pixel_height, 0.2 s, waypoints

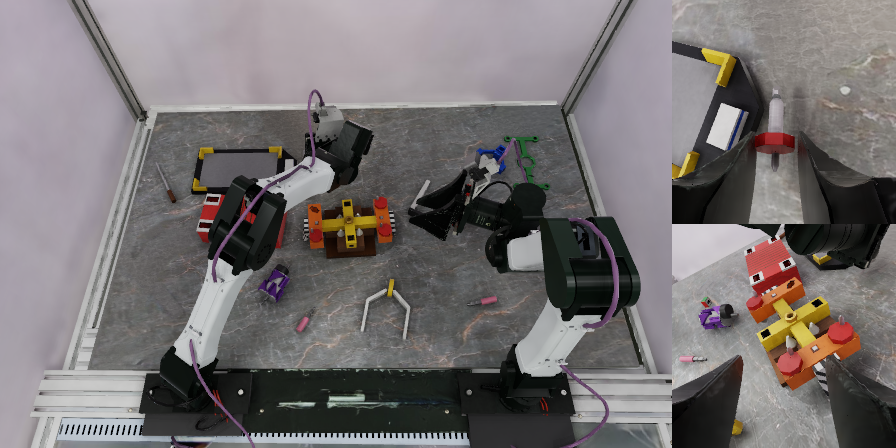R 146 803 501, -94 -4 34, 31 34 89, 59. L -88 906 714, -44 46 77, 90 28 34, 27. Camera 956, -3 86 50, 100 3 0

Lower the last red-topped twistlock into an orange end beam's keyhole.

R420209153500500500501 L313158080474529524486
